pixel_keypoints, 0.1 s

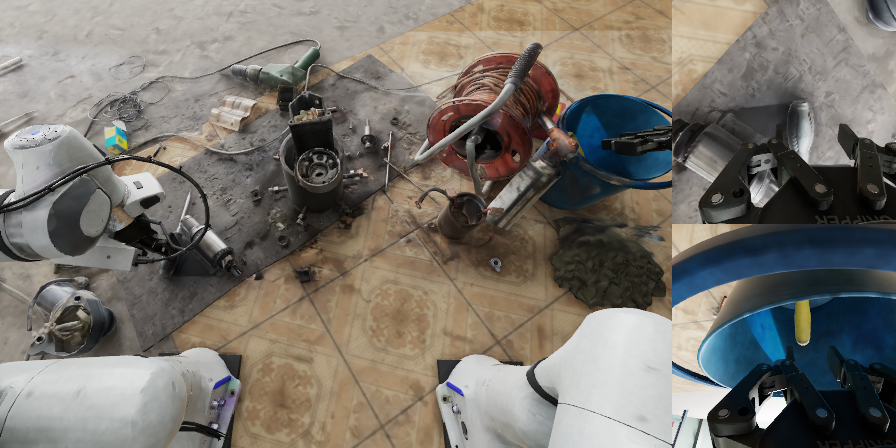R 588 -173 649, -17 -21 96, -95 31 -10, 41. L -392 74 685, -1 56 83, -99 -9 5, 64. Camera 705, -1 -38 -92

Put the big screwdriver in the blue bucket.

R849372502792371502765384501 L304514542313554534349557535
